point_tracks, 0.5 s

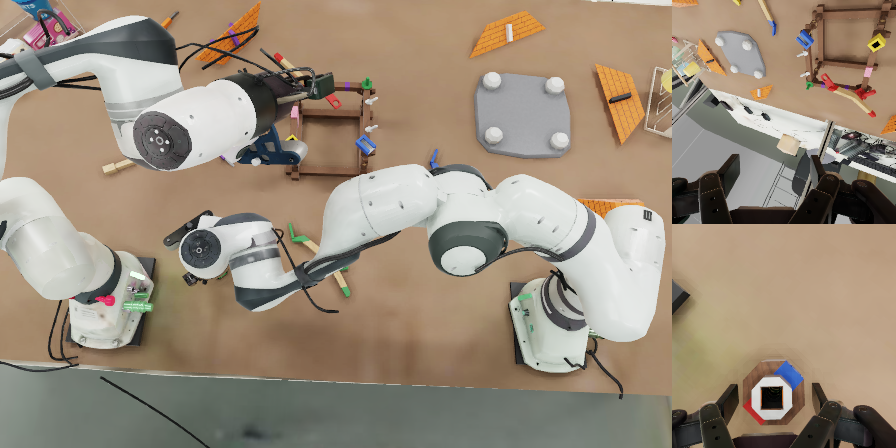R -293 102 1203, -17 16 97, 78 -58 23, 76. L -43 -241 833, 44 -42 79, -89 -6 46, 72. Camera 1205, 2 -35 -94
0: (212.1, 261.8, 1.086)
1: (199.0, 277.8, 1.192)
2: (232.0, 254.3, 1.214)
10: (271.7, 96.0, 0.738)
11: (287.3, 82.5, 0.854)
12: (334.5, 78.6, 0.812)

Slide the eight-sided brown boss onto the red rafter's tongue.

0: (211.5, 261.6, 1.085)
1: (208.3, 270.1, 1.197)
2: (221.1, 261.0, 1.206)
10: (271.8, 96.1, 0.738)
11: (287.3, 82.5, 0.854)
12: (334.4, 78.6, 0.812)
